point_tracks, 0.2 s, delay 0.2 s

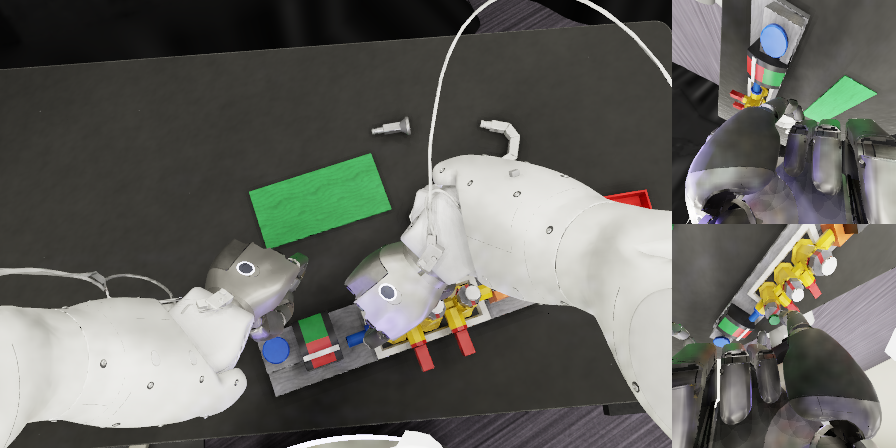R 76 111 798, 8 21 97, 92 -40 2, 35, tips -51 -75 200, -48 -119 198, -28 -76 99, -8 -78 92, 10 -84 81. L -55 89 833, 17 26 95, 10 -96 24, 0, tips -36 96 191, -36 101 191, -19 77 101, 2 79 94, 19 86 84. Camera 956, 0 -25 -97
0: (399.3, 304.8, 0.682)
1: (377.0, 322.5, 0.798)
2: (417.8, 304.6, 0.799)
3: (-0.051, -0.075, 0.200)
4: (-0.048, -0.119, 0.198)
5: (-0.028, -0.076, 0.099)
6: (-0.008, -0.078, 0.092)
7: (0.010, -0.084, 0.081)
10: (268.3, 275.5, 0.719)
11: (294.5, 284.9, 0.835)
12: (292.7, 300.3, 0.830)
13: (-0.036, 0.096, 0.191)
14: (-0.036, 0.101, 0.191)
15: (-0.019, 0.077, 0.101)
16: (0.002, 0.079, 0.094)
17: (0.019, 0.086, 0.084)

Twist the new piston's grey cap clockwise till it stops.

0: (401.1, 309.6, 0.679)
1: (377.9, 327.4, 0.796)
2: (419.8, 307.7, 0.797)
3: (-0.051, -0.076, 0.200)
4: (-0.047, -0.118, 0.198)
10: (268.3, 275.4, 0.719)
11: (294.6, 284.8, 0.835)
12: (292.7, 300.1, 0.830)
